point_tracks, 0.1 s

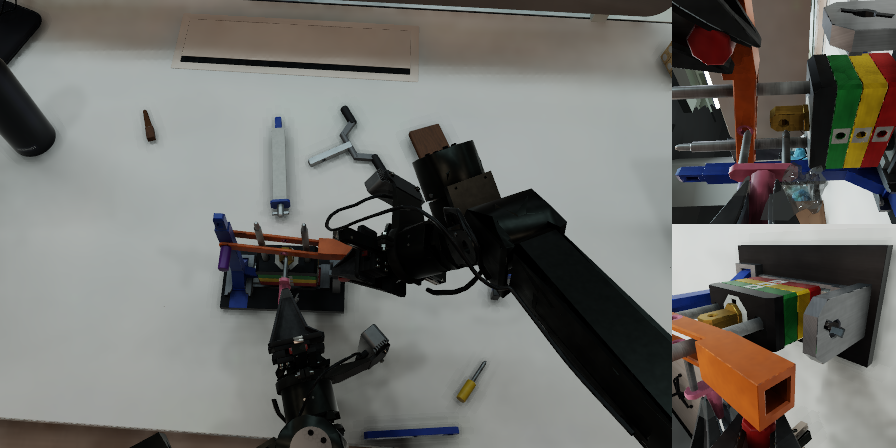R 10 57 688, -70 26 66, 71 34 62, 14. L -58 89 684, -24 -88 42, -4 44 90, 12. Camera 765, 0 -42 -91
0: (428.0, 249.8, 0.608)
1: (334.2, 269.1, 0.677)
2: (354.4, 277.5, 0.698)
10: (309.0, 405.4, 0.634)
11: (286.7, 305.2, 0.699)
12: (285.6, 296.5, 0.670)

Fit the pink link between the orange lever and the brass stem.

0: (429.4, 250.0, 0.610)
1: (339.0, 270.8, 0.682)
2: (350.9, 275.9, 0.695)
10: (307.8, 402.5, 0.633)
11: (285.1, 301.0, 0.693)
12: (284.6, 295.3, 0.675)
